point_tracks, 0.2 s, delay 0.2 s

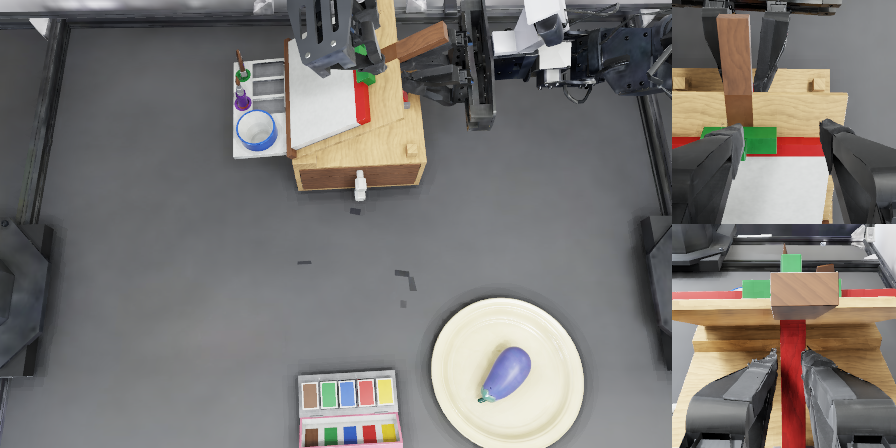R 71 -173 610, -100 3 9, 0 -95 31, 13. L 36 -172 510, 55 23 80, 6 95 -32, 42. Camera 679, -1 -30 -95
0: (507.8, 64.4, 0.599)
1: (399.3, 83.1, 0.605)
2: (398.3, 57.7, 0.615)
10: (297.4, -38.1, 0.413)
11: (377.5, 69.5, 0.500)
12: (371.7, 14.1, 0.520)

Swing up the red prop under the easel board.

0: (507.8, 64.8, 0.599)
1: (399.5, 89.2, 0.602)
2: (398.0, 52.5, 0.617)
10: (236.3, 28.7, 0.405)
11: (324.0, 126.6, 0.495)
12: (317.5, 67.8, 0.516)
